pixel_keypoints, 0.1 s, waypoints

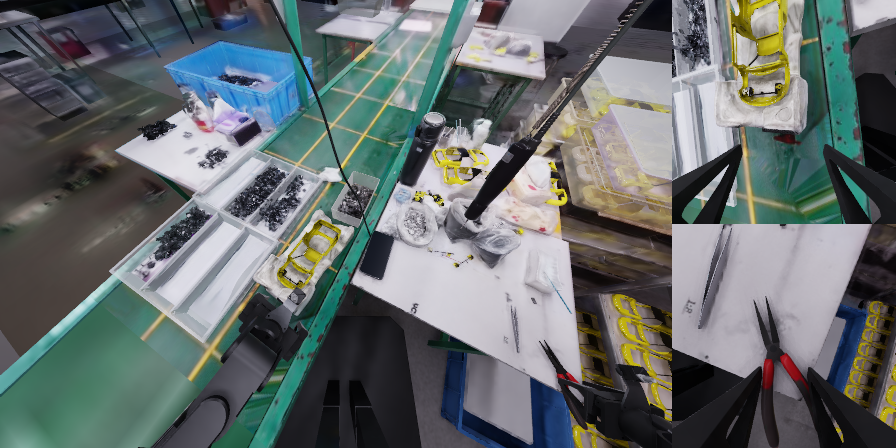R 565 380 441, 7 7 100, 99 8 -7, 51. L -132 216 456, 0 3 100, 79 62 -2, 93. Base. Camera 599, -1 -51 -86

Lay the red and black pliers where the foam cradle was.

R819816509731736503740737511 L427676500465655500427610500 B500500500
